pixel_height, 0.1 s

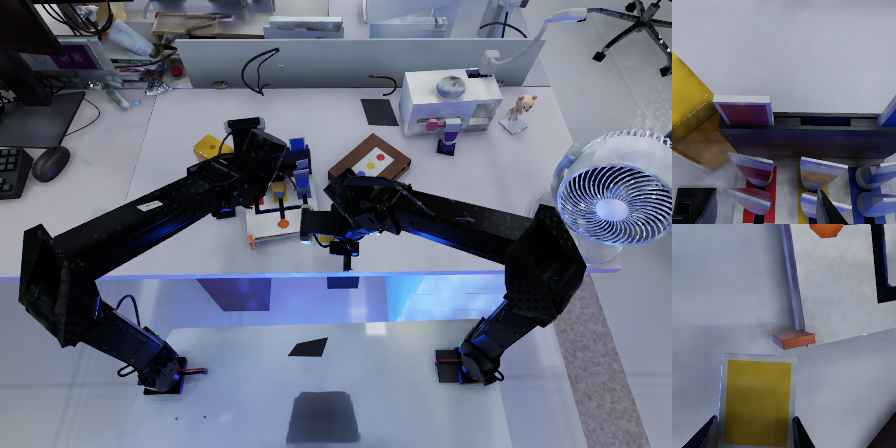R 6 755 384, -33 91 24, 3 -25 97, 35. L -164 659 500, -15 65 75, 98 1 18, 47. Camera 832, 1 88 48, 100 -1 0

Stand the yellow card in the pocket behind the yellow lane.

R324218108523467485490 L230174174500502499500
